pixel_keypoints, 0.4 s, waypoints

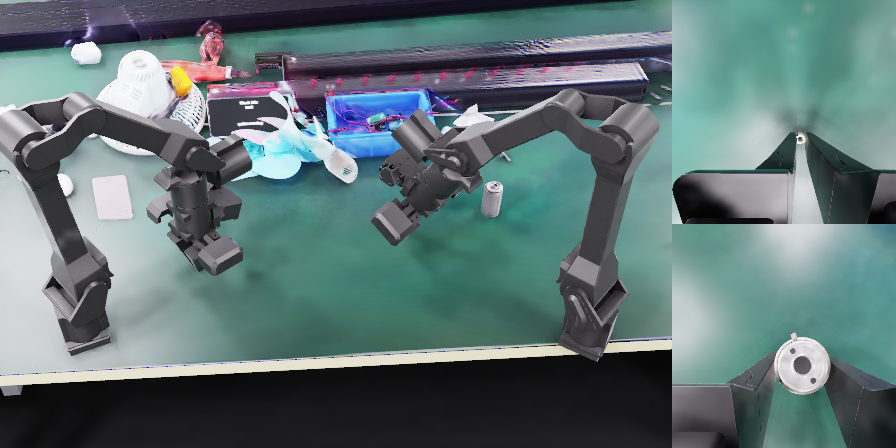R 113 -7 1459, -35 41 84, 67 -52 53, 28. L -227 64 1411, -2 73 68, 67 52 -53, 5. Camera 1036, 0 -72 -69

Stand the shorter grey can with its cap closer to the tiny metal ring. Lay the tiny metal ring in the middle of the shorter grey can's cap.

R597444498558501500574482497 L356473497366559498359549496
